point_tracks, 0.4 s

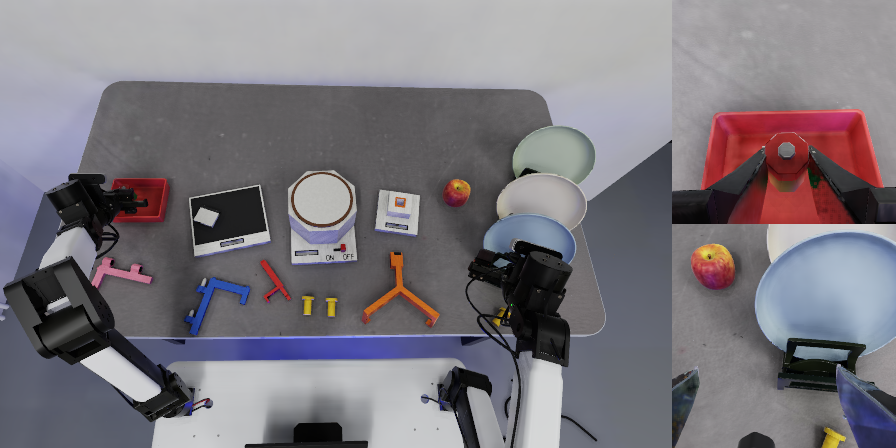R 344 78 781, 21 -32 92, 94 32 -11, 83. L -516 -79 957, -3 -45 89, 100 0 3, 24. Camera 942, 3 -41 -91
0: (521.1, 292.0, 0.671)
1: (482.4, 254.6, 0.787)
2: (533.5, 271.6, 0.776)
10: (100.7, 212.9, 0.850)
11: (134.6, 191.9, 0.958)
12: (116.4, 191.9, 0.956)

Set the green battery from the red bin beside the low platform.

0: (521.2, 291.9, 0.671)
1: (482.2, 254.4, 0.787)
2: (533.9, 271.7, 0.776)
10: (100.5, 212.4, 0.848)
11: (129.6, 191.5, 0.955)
12: (121.3, 191.4, 0.954)
